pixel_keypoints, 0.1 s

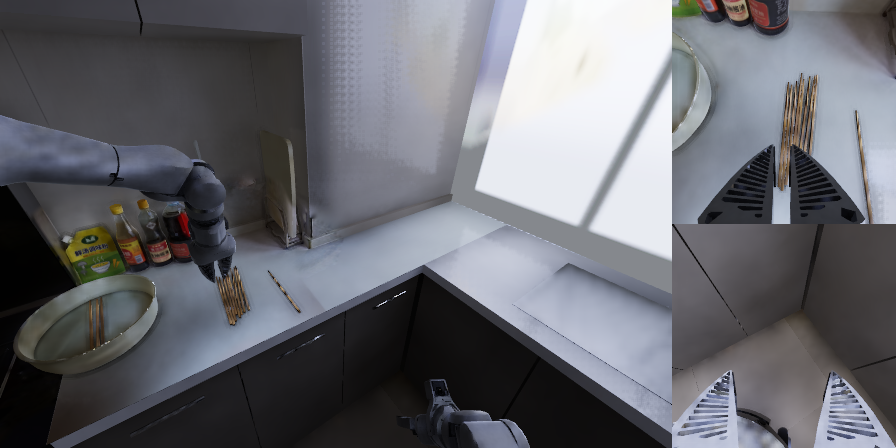R 240 553 765, -2 52 85, 100 -1 2, 118. L -335 147 769, -21 68 71, 80 -30 52, 19. Base. Camera 641, 1 -87 -49

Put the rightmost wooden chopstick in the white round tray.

R598798500 L398535524408568524392577519
